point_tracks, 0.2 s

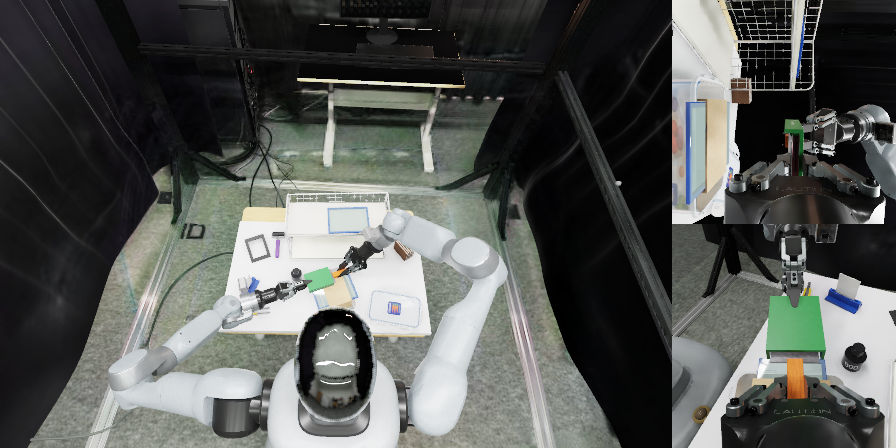R 10 179 1364, -65 61 45, -36 -77 52, 18. L -93 205 1335, 93 -29 22, 2 -57 -82, 14. Camera 1406, 1 -57 -82
0: (361.6, 254.8, 1.309)
1: (340.7, 278.3, 1.354)
2: (336.9, 269.4, 1.374)
10: (276.7, 293.4, 1.309)
11: (309.5, 280.2, 1.321)
12: (309.9, 284.4, 1.349)

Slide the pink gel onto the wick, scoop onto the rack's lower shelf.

0: (362.1, 255.0, 1.311)
1: (340.5, 276.7, 1.359)
2: (338.2, 271.3, 1.372)
10: (276.8, 293.4, 1.309)
11: (309.7, 281.1, 1.327)
12: (309.9, 283.7, 1.343)
